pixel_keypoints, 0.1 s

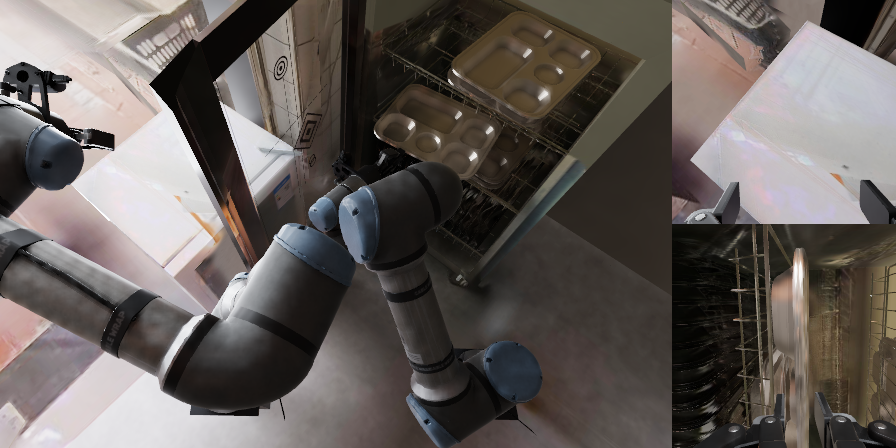R 176 -192 1126, 69 -57 45, 10 -55 -83, 26. L -481 -154 786, 1 -3 100, 100 2 -1, 88. Camera 994, 0 -47 -88

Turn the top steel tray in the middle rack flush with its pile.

R540424506566399503568385509
